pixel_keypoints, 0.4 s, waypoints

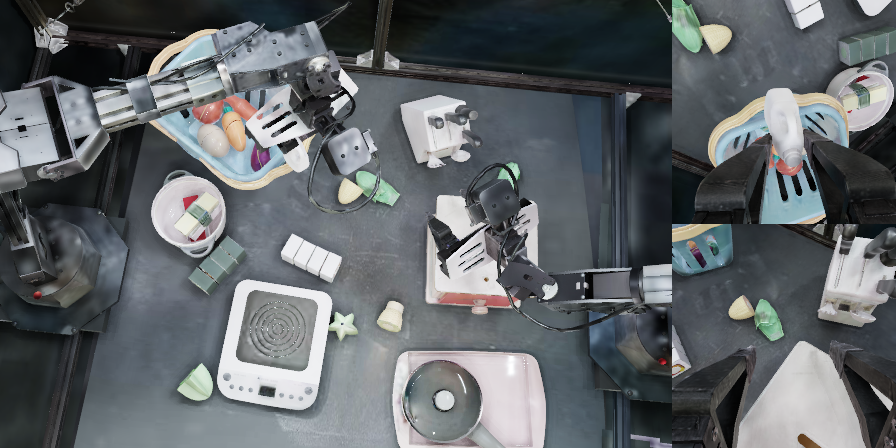R 164 -26 968, -48 -53 70, 84 -50 20, 57. L -59 -115 927, -13 38 91, -77 54 -34, 22. Camera 1062, 1 -29 -96

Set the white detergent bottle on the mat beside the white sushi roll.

R665541500590493500632454500 L500357491484424498496415489
